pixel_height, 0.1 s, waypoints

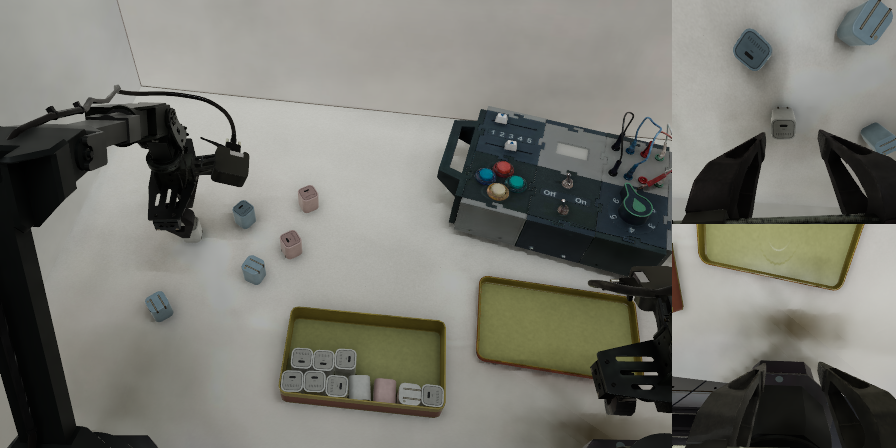R 342 677 215, 0 100 0, 100 0 1, 52. L -234 756 533, 0 100 -2, 2 -2 -100, 53. Camera 820, 0 82 57, 100 0 0

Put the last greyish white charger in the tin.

R637406143500500500499 L184213066501500500499
